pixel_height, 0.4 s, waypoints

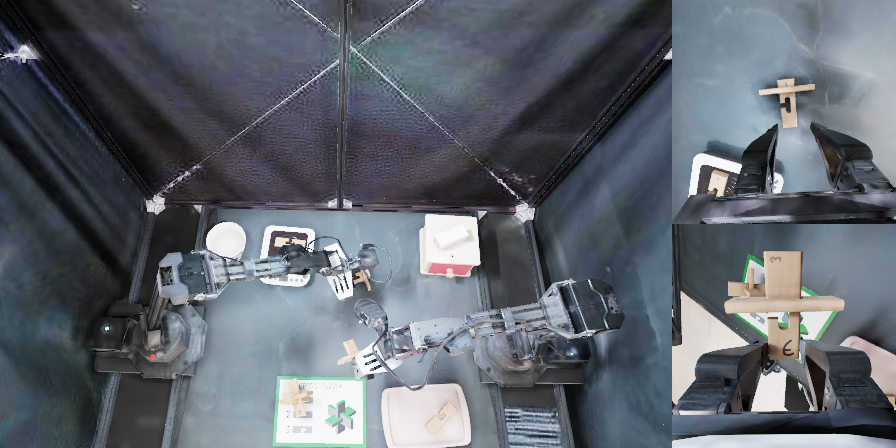R 70 1062 126, -45 88 -17, 80 48 36, 27. L 35 1204 396, 31 94 10, 27 1 -96, 49. Camera 1257, 0 90 43, 100 -1 0

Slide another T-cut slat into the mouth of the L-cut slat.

R356377195507510490473 L347277044495499516501
